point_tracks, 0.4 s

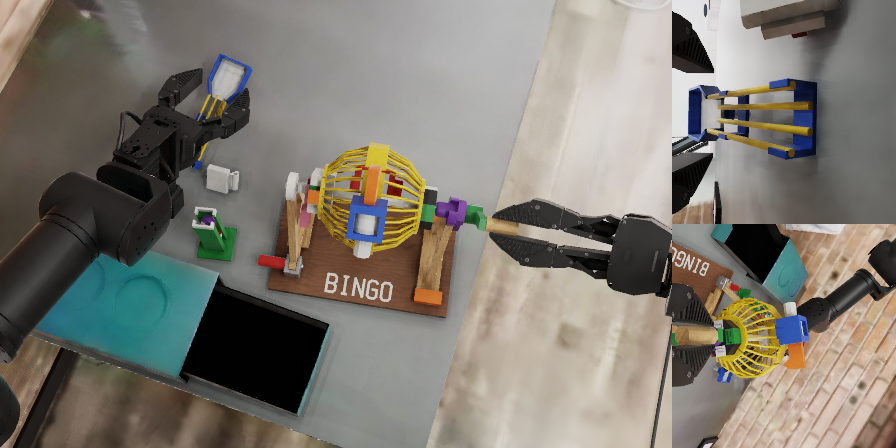R 195 3 817, -90 -20 39, 14 -97 -18, 17. L -175 -213 1092, 40 -63 67, -90 -41 15, 75. Camera 1013, 0 -33 -94
0: (613.3, 248.7, 0.771)
1: (501.3, 241.8, 0.821)
2: (507.2, 210.8, 0.814)
10: (180.8, 128.0, 1.012)
11: (196.1, 74.4, 1.099)
12: (250.0, 97.8, 1.085)

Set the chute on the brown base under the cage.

0: (613.2, 248.7, 0.771)
1: (501.8, 239.4, 0.820)
2: (506.7, 213.2, 0.814)
10: (182.8, 126.0, 1.017)
11: (197.6, 72.7, 1.104)
12: (251.8, 96.2, 1.090)
